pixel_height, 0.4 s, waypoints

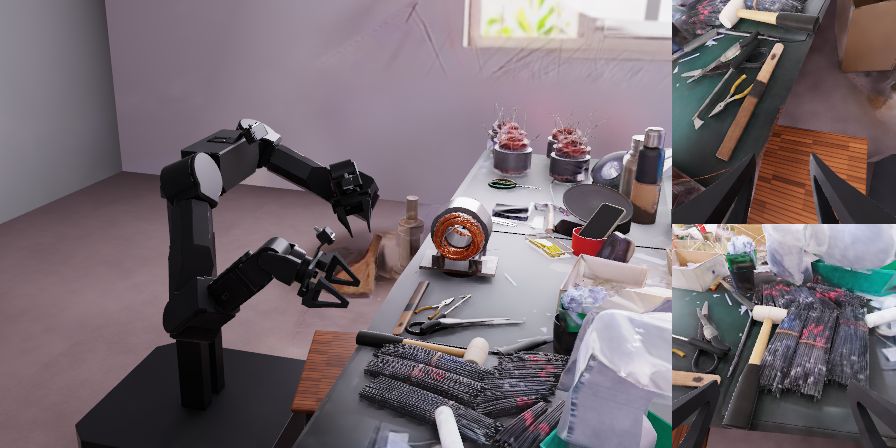R 26 633 1335, 90 38 -23, -25 0 -97, 99. L 60 637 1702, 25 68 -69, -96 26 -9, 43. Base. Camera 789, 0 34 94, 100 0 0

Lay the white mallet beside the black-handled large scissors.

R349292156 L360230152500500500501 B507488523
